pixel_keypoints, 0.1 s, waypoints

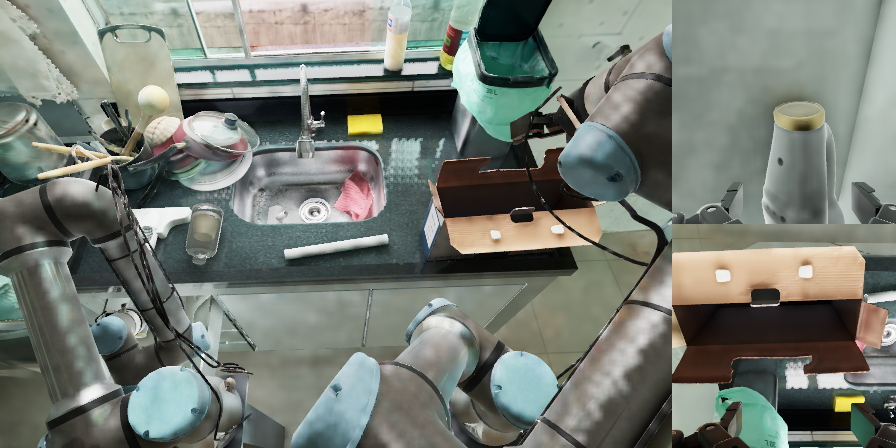R 353 -148 669, 0 6 100, -100 3 0, 88. L -572 263 1151, -22 5 97, -97 -11 -22, 87. Camera 917, -2 -53 -85

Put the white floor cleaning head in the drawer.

R748337500735370500671374500 L294647479284639480327644480
